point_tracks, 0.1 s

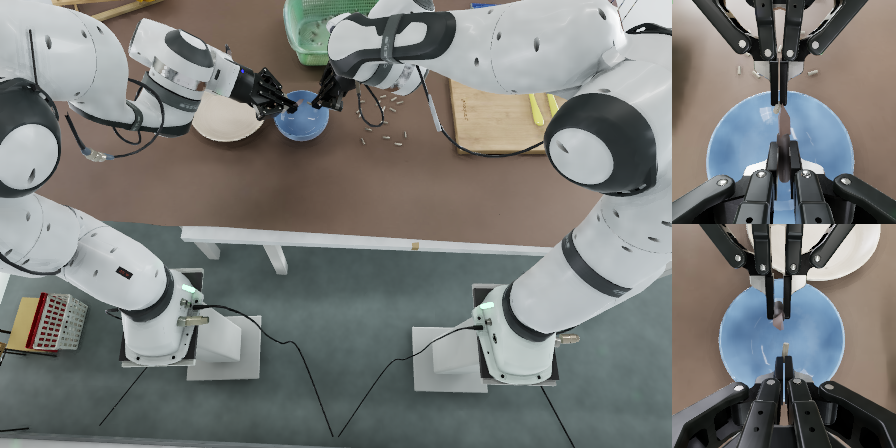R -42 -279 1005, -54 32 78, -3 -93 36, 4. L -105 -271 1005, 76 21 61, 4 93 -37, 11. Camera 923, 0 -37 -93
0: (347.0, 73.0, 0.911)
1: (317.9, 107.8, 1.001)
2: (317.7, 99.2, 1.009)
10: (244.3, 85.8, 0.931)
11: (290.7, 112.3, 0.999)
12: (290.6, 101.2, 1.010)

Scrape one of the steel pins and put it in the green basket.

0: (341.7, 69.0, 0.901)
1: (311.1, 103.6, 0.988)
2: (311.0, 96.4, 0.995)
10: (244.4, 85.8, 0.931)
11: (290.7, 110.4, 1.001)
12: (290.7, 103.2, 1.008)
